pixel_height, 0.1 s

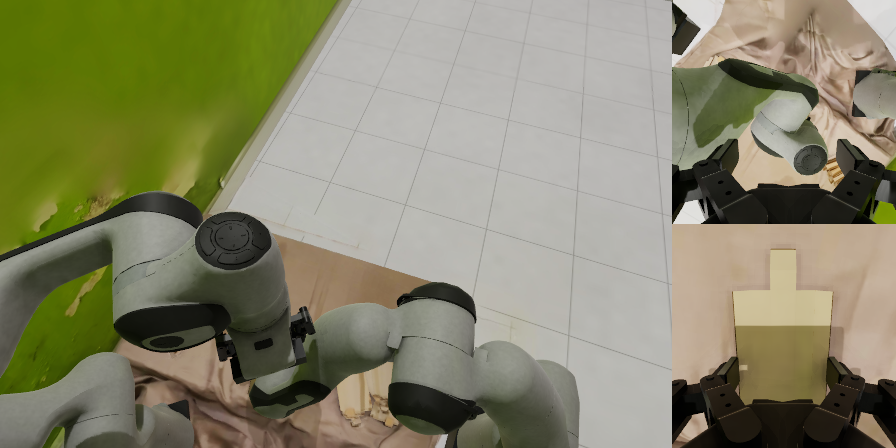R -178 1160 271, 0 100 1, 99 0 -11, 73. L -100 666 190, -1 100 -4, -95 -2 -31, 85. Camera 1173, 1 84 54, 100 -1 0

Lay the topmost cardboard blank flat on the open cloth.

R267370012500500500512
